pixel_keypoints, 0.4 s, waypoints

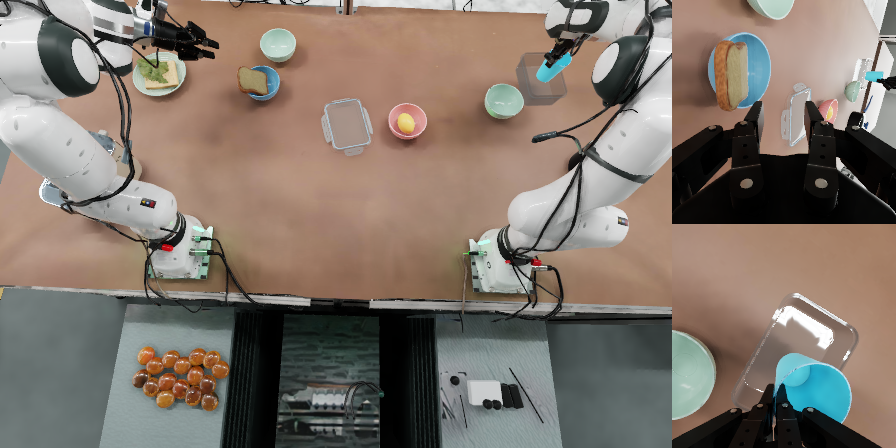R 739 -554 1174, 10 21 97, 83 -55 3, 6. L -390 -551 1080, 79 -1 62, 58 -35 -74, 39. Camera 1116, 1 -28 -96

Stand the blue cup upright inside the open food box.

R721240555702278550706274550 L337223500381233503375249497
